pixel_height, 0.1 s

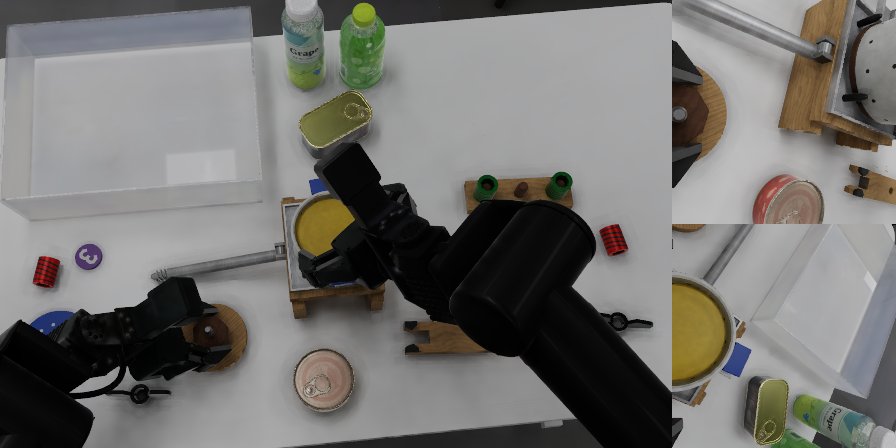R 2 873 307, -43 76 48, 74 0 67, 106. L -158 1002 207, 59 77 24, 37 0 -93, 45. Camera 1034, 0 94 33, 100 0 0

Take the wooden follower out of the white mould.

R336226157500500500501 L212333033500500500525
